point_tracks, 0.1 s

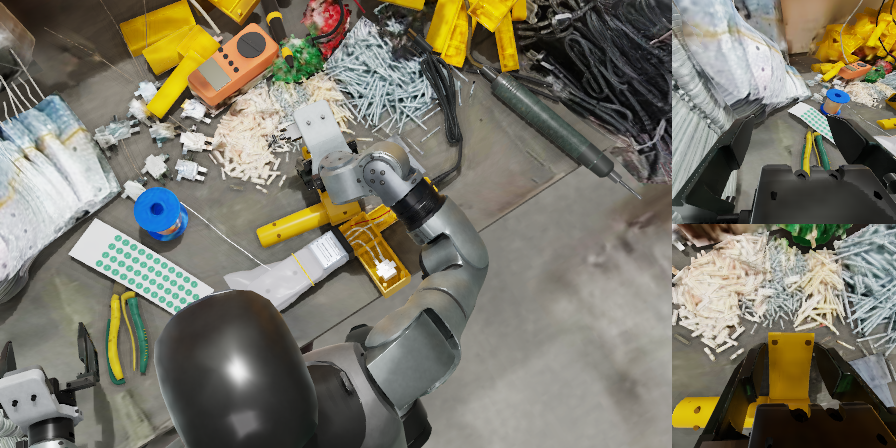R -22 -98 1079, -21 -26 94, 92 -38 10, 52. L -348 140 894, -24 -83 50, 97 -24 7, 82. Camera 1048, 0 -24 -97
0: (338.7, 172.6, 0.966)
1: (298.3, 165.7, 1.075)
2: (343.7, 147.5, 1.083)
10: (51.6, 437.5, 0.833)
11: (88.6, 329.8, 0.897)
12: (4.5, 351.1, 0.890)

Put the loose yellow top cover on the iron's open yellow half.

0: (338.7, 172.6, 0.966)
1: (305.7, 162.7, 1.077)
2: (335.9, 150.5, 1.082)
